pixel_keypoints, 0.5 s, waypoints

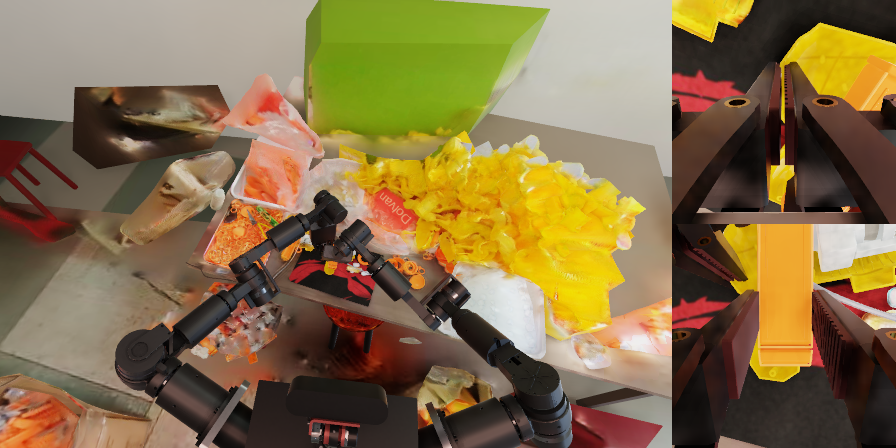R -9 135 1386, -7 18 98, 98 17 4, 31. L -52 116 1440, -2 55 83, 95 -24 19, 2. Camera 1295, 2 -55 -84

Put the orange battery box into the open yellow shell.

R499549506492552506502555505 L487520501488544500485545502
